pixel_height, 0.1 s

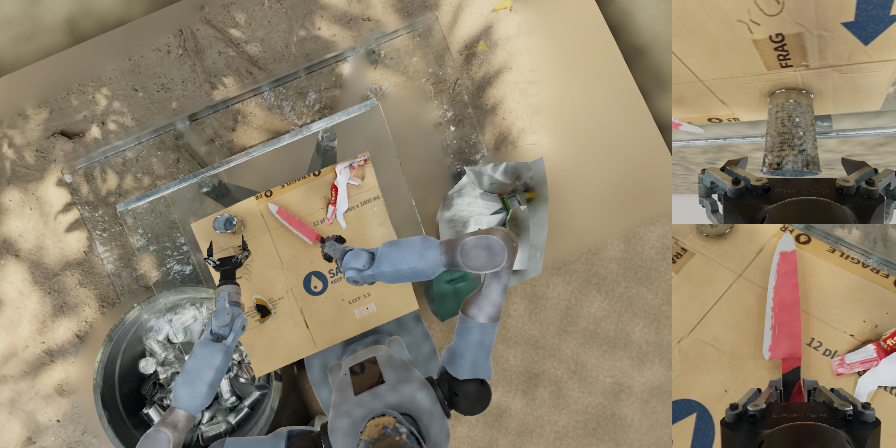R -44 1329 8, -35 90 24, 57 0 82, 23. L -363 1278 20, -17 50 85, -98 0 -20, 103. Camera 1380, 0 100 5, 100 0 0

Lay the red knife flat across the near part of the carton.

R324244049500490500477 L227238102500500500501
